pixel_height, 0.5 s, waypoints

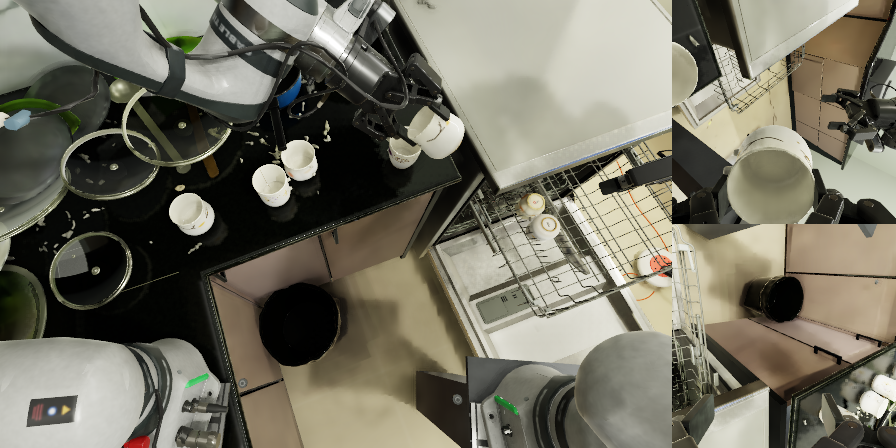R 430 597 262, -64 76 -4, -72 -62 -30, 89. L 124 515 334, 79 52 -33, 58 -80 12, 66. Camera 718, -4 94 33, 100 4 0

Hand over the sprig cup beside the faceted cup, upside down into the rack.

R563141210528510581500 L481126225465469447460
